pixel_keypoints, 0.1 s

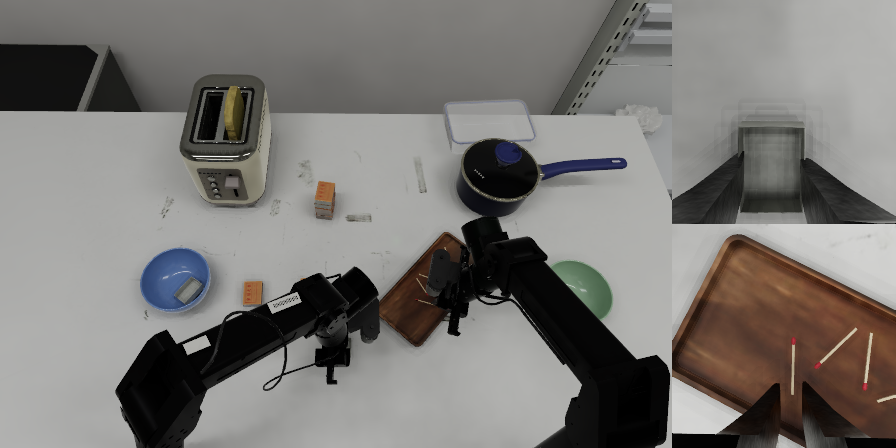R 198 147 913, -36 38 85, 28 -83 49, 12. L 3 230 886, 15 51 85, -3 86 -51, 33. Camera 902, 1 -50 -87

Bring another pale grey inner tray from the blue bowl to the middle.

R628588522591622521593604518 L490652502500712496501653508
